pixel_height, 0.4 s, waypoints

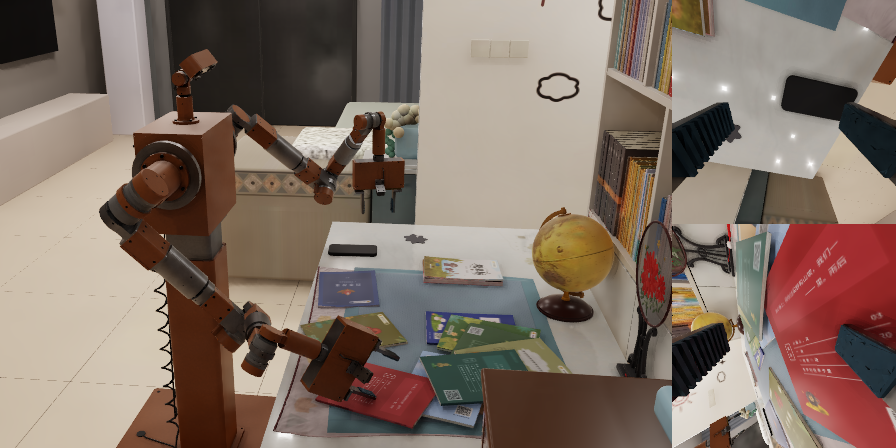R 95 815 1296, 76 54 35, -49 84 -22, 88. L 133 724 2128, 1 100 0, -99 1 -14, 88. Base. Head 0 52. Camera 877, 0 34 94, 100 0 0

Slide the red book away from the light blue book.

R381376058500500499500 L378208153500500500499 B500500500 E500499
